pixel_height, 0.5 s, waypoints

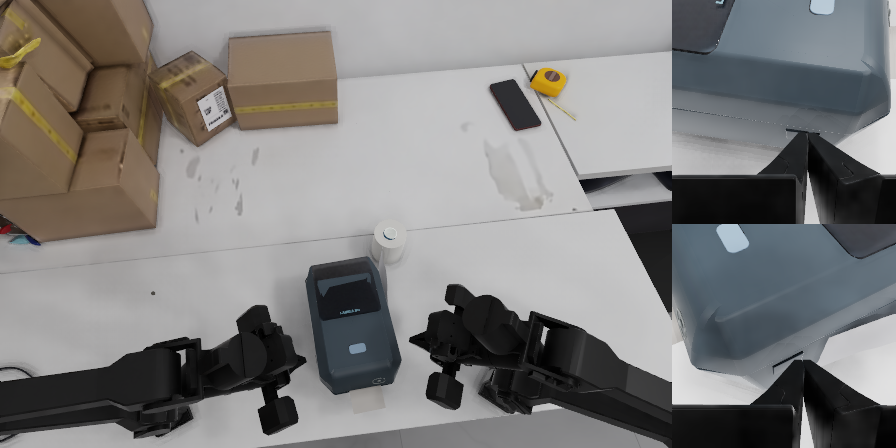R 134 722 163, -68 70 22, 30 0 95, 0. L -66 724 130, 67 70 24, 33 0 -94, 0. Camera 851, 0 88 48, 100 1 0

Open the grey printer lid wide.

R412344114500500500500 L303363113500500500500
